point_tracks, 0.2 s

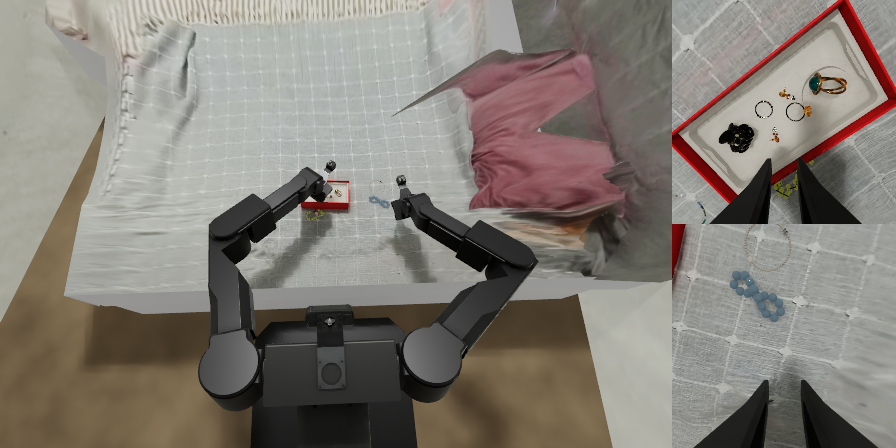R 228 -51 1250, -11 6 99, 96 -27 12, 25. L -58 -107 1286, 13 20 97, 80 56 -22, 19. Camera 1235, 1 -38 -93
0: (411.9, 205.8, 1.131)
1: (394.9, 211.1, 1.247)
2: (406.8, 207.8, 1.252)
10: (313.5, 184.2, 1.169)
11: (324.2, 197.2, 1.281)
12: (315.7, 191.4, 1.290)

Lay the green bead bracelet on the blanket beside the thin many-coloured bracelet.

0: (411.9, 205.8, 1.131)
1: (394.8, 211.1, 1.247)
2: (407.0, 207.7, 1.253)
10: (308.8, 187.2, 1.156)
11: (320.1, 201.4, 1.266)
12: (312.6, 194.3, 1.277)
